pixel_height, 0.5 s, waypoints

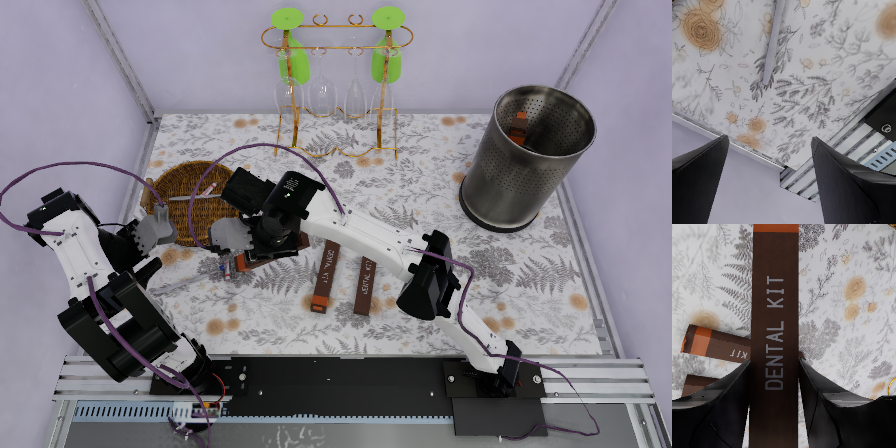R -120 783 403, -33 94 12, -24 -21 95, 35. L -417 816 353, 25 95 17, 55 0 -84, 68. Camera 943, 0 86 50, 100 1 0

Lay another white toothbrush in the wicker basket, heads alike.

R292250145499499494490 L156272125501513495501
